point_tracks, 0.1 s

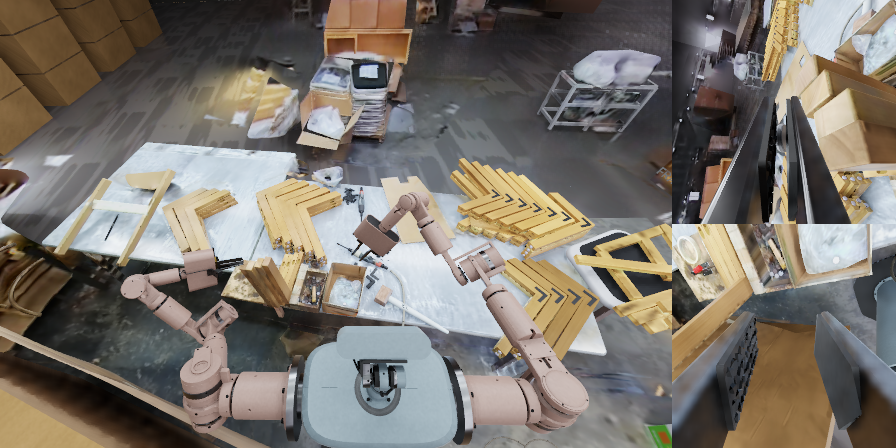R 90 127 1130, -45 61 66, 79 61 -2, 31. L -369 144 1060, 86 -15 48, -9 89 44, 4. Camera 1418, -3 -64 -77
0: (373.9, 238.2, 1.051)
1: (353.1, 251.3, 1.130)
2: (363.0, 258.9, 1.129)
10: (205.2, 268.9, 1.002)
11: (239.6, 264.2, 1.065)
12: (239.2, 258.9, 1.055)

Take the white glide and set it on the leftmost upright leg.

0: (373.9, 238.2, 1.051)
1: (353.0, 251.3, 1.130)
2: (363.1, 259.0, 1.129)
10: (205.9, 269.9, 1.008)
11: (240.0, 264.7, 1.071)
12: (239.6, 260.1, 1.062)
